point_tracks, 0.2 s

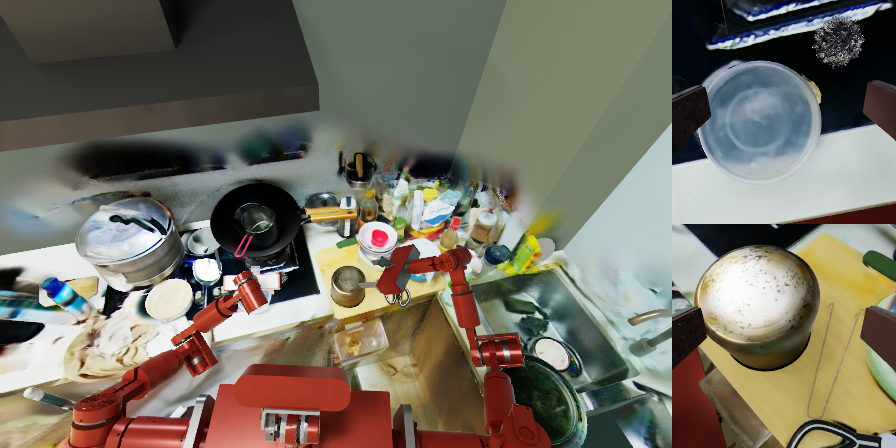R 111 167 1153, -62 21 75, 47 -66 58, 94. L -259 209 1174, -7 23 97, 100 -3 8, 94. Camera 1135, 0 -65 -76
0: (396.2, 269.6, 1.063)
1: (361.9, 286.8, 1.120)
2: (376.0, 261.4, 1.187)
10: (254.4, 283.0, 1.057)
11: (276.9, 284.6, 1.178)
12: (243.0, 285.9, 1.169)

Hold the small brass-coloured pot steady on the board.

0: (396.2, 269.7, 1.063)
1: (361.9, 286.8, 1.120)
2: (376.0, 261.4, 1.187)
10: (268.8, 283.0, 1.047)
11: (291.2, 279.6, 1.169)
12: (257.4, 280.8, 1.165)
